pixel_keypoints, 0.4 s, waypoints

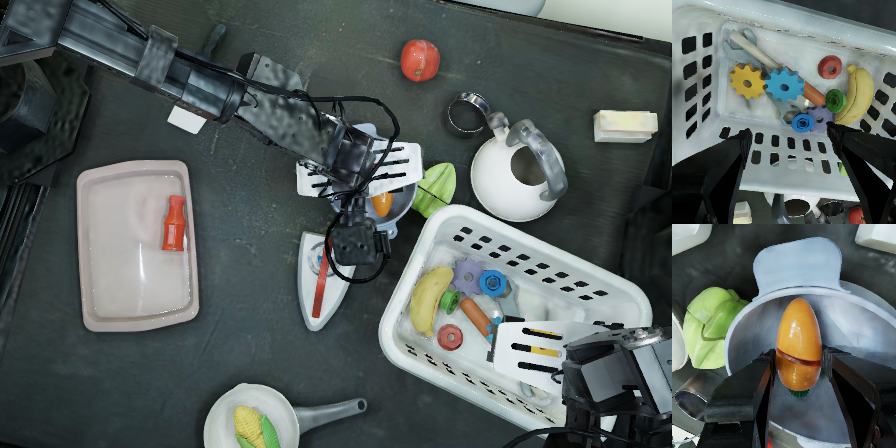R 58 -56 747, 33 13 93, -94 9 32, 33. L 216 129 596, -2 16 99, -98 -17 1, 59. Camera 753, 1 -16 -99

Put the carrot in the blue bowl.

R516406500567434498522440502 L754692500663670500741691500
